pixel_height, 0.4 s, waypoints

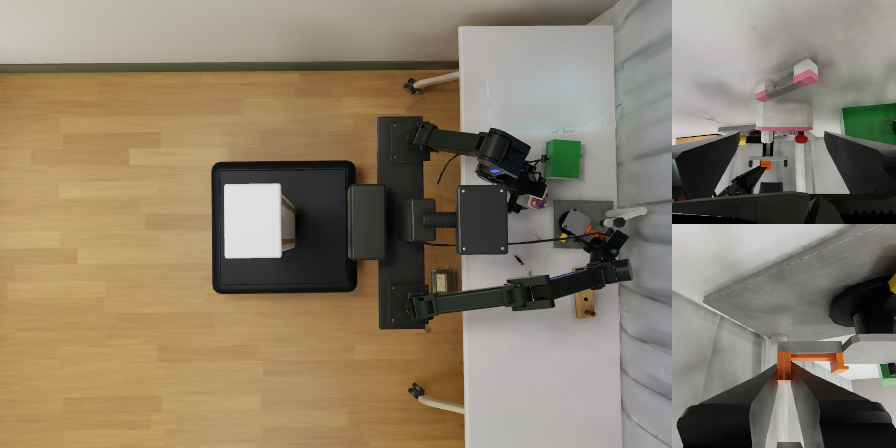R 854 1905 -1, 36 71 60, -86 0 52, 10. L 644 1939 136, 73 62 -29, 37 0 93, 84. Camera 1983, 2 100 2, 100 -2 0

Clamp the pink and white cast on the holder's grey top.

R601238077500500500490 L537199017500501500501
